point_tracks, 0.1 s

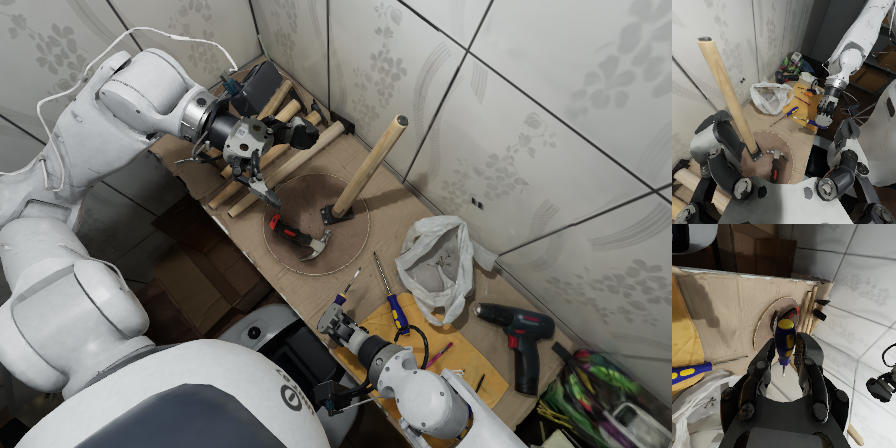R -10 188 639, -61 -27 75, -56 -53 -64, 27. L -52 -78 489, 88 45 12, -36 82 -45, 120. Camera 840, 0 -29 -96
0: (372.7, 352.3, 0.549)
1: (337.3, 322.2, 0.654)
2: (323.9, 314.2, 0.623)
10: (229.5, 134.4, 0.474)
11: (282.0, 209.5, 0.457)
12: (319.7, 140.7, 0.520)

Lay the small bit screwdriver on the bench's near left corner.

0: (372.7, 352.3, 0.549)
1: (333.6, 320.0, 0.645)
2: (327.9, 316.6, 0.632)
10: (249.9, 157.3, 0.469)
11: (292.8, 239.8, 0.444)
12: (333.7, 179.9, 0.531)
